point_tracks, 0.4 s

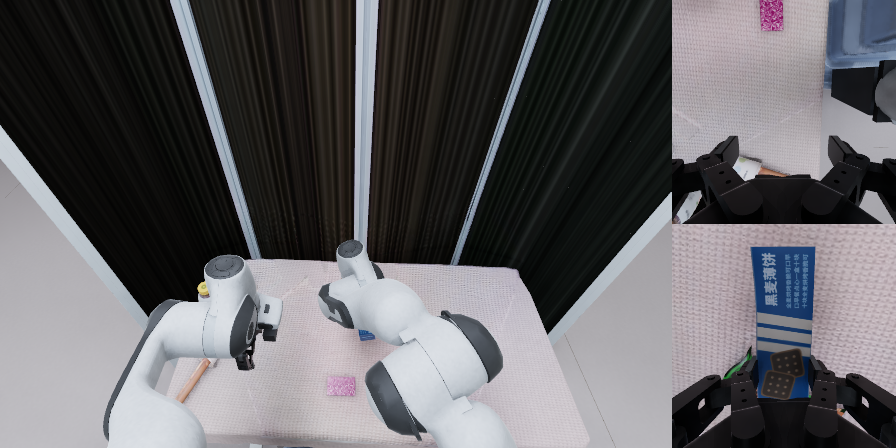R 90 272 1188, 16 63 76, -98 16 8, 44. L -203 308 881, 0 70 71, -5 71 -70, 85. Camera 1151, -2 -70 -72
0: (359.0, 287.4, 1.097)
1: (372.5, 303.9, 1.185)
2: (353.6, 306.5, 1.190)
10: (245.3, 323.4, 0.796)
11: (249.4, 369.0, 0.844)
12: (258.4, 328.6, 0.918)

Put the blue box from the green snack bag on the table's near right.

0: (378.6, 303.9, 1.052)
1: (388.4, 321.7, 1.140)
2: (368.7, 323.3, 1.142)
